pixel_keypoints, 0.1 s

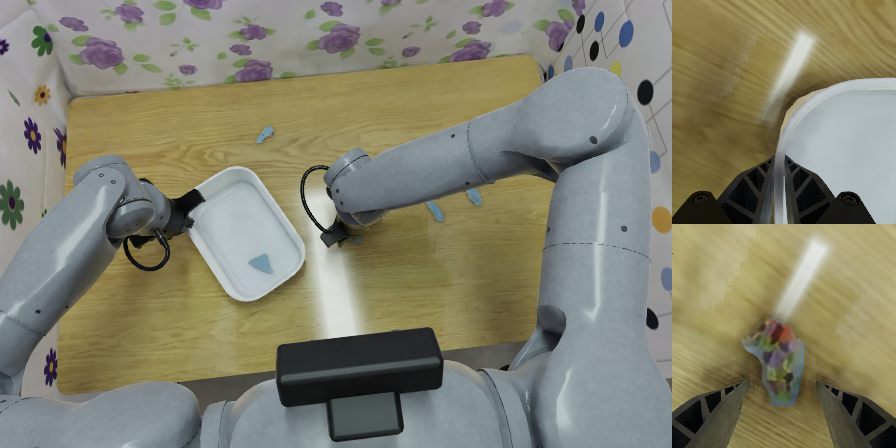R 34 14 971, 0 27 96, 79 -60 17, 46. L -277 11 933, 10 19 98, 81 -59 3, 5. Camera 960, 0 -27 -96

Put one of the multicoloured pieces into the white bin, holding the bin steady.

R520486508503529507531496507 L326490500359504500350514500
